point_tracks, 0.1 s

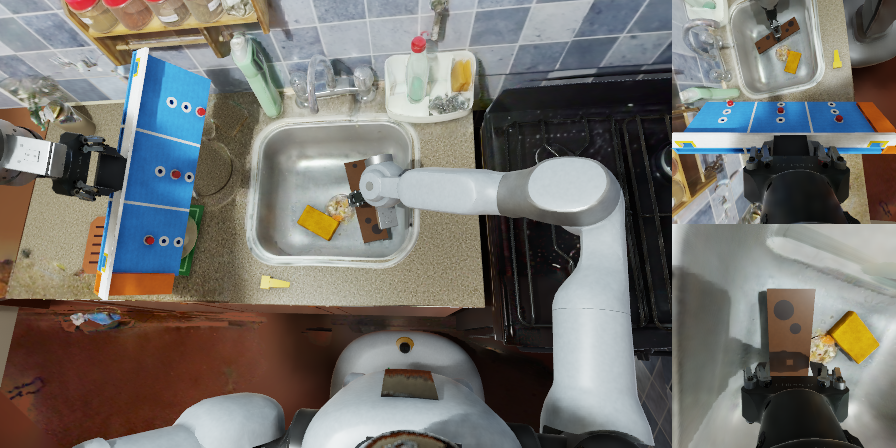R 83 -67 1125, -7 5 100, -98 20 -8, 68. L -377 -87 705, 14 1 99, -17 98 2, 56. Camera 1363, -16 -27 -95
0: (373.1, 194.3, 1.005)
1: (381.7, 196.5, 1.128)
2: (350.6, 202.8, 1.122)
10: (60.7, 162.5, 0.586)
11: (113.4, 195.0, 0.706)
12: (120.5, 151.4, 0.704)

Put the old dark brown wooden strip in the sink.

0: (372.7, 196.0, 1.014)
1: (374.1, 199.5, 1.135)
2: (357.7, 202.9, 1.132)
10: (60.5, 162.6, 0.586)
11: (115.3, 183.2, 0.705)
12: (118.5, 163.3, 0.705)
